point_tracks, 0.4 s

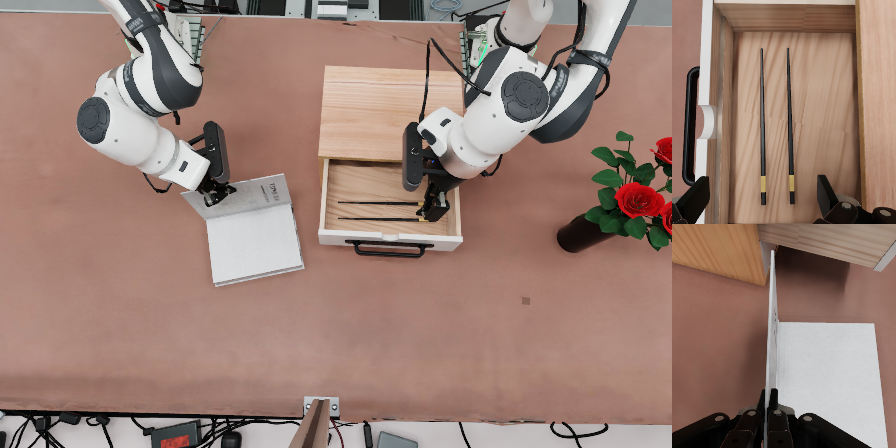R -246 -81 930, 36 22 90, 21 93 -31, 4. L 178 -63 859, -21 30 93, 5 -95 32, 89. Camera 1045, 1 -32 -95
0: (194.4, 171.1, 0.822)
1: (229.1, 184.2, 0.934)
2: (230.4, 193.6, 0.927)
10: (445.8, 170.5, 0.747)
11: (419.2, 171.5, 0.876)
12: (420.0, 218.5, 0.841)

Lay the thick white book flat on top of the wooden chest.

0: (179.4, 151.4, 0.742)
1: (219.4, 169.0, 0.854)
2: (220.6, 177.6, 0.847)
10: (445.9, 170.4, 0.747)
11: (419.1, 171.5, 0.876)
12: (420.0, 218.5, 0.841)
